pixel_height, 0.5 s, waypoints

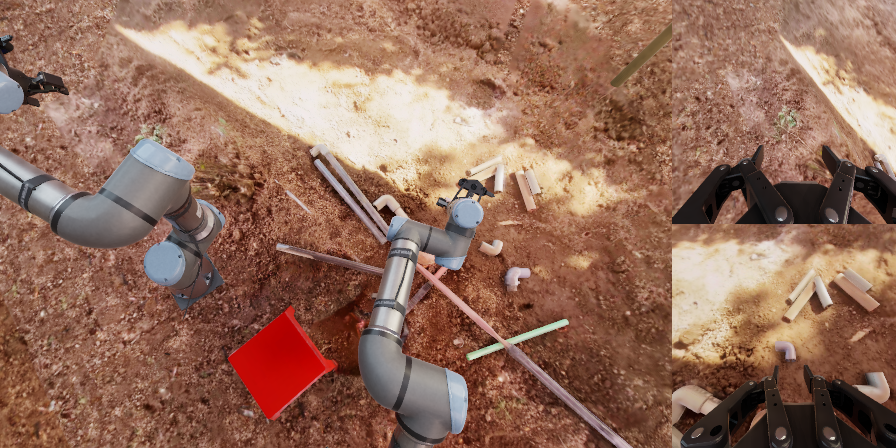R 401 1218 449, 19 91 37, 89 1 -46, 42. L -772 892 652, 8 93 36, 95 -18 27, 88. Camera 1320, 0 95 31, 100 0 0

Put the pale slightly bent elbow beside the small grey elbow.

R412225166478475498507 L053098428
